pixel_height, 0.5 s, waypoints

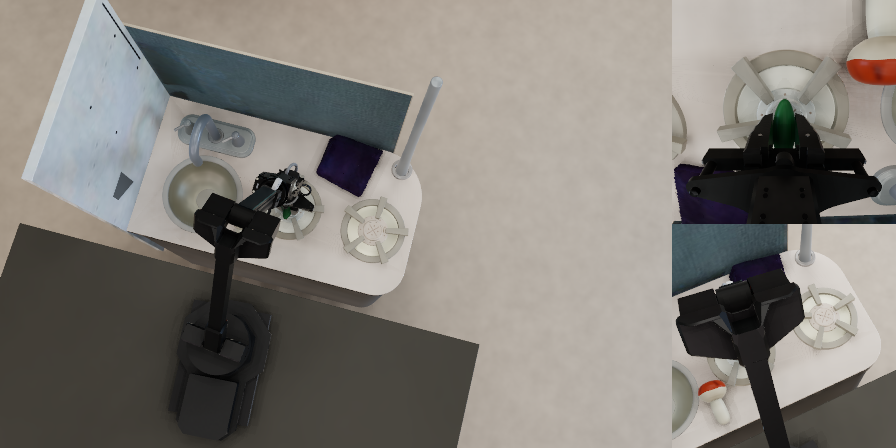R -81 1254 261, -1 100 -2, -95 0 30, 19. Camera 1296, 1 98 18, 100 -1 0

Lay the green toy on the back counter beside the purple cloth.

R290199063502501499489
